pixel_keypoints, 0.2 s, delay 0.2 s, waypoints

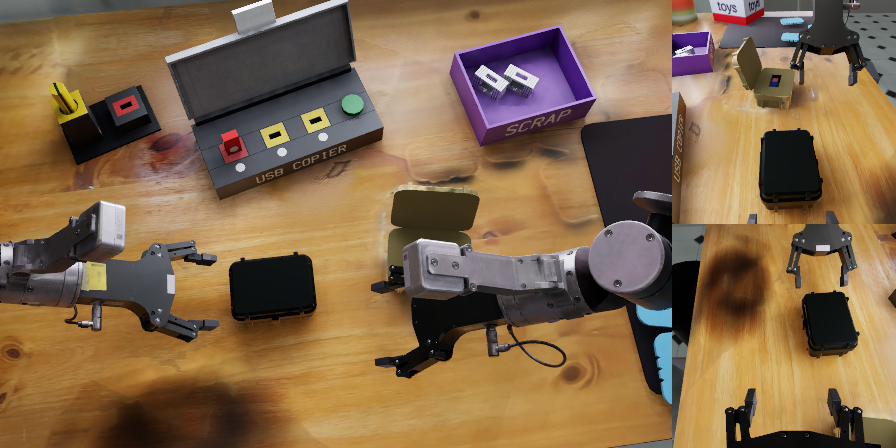R 54 100 744, -76 25 59, -3 -93 35, 70. L -145 73 799, 83 14 55, 9 92 -37, 67. Camera 812, 0 -36 -93

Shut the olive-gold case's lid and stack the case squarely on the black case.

R723587525611682517608550519 L290514447400601459400492455
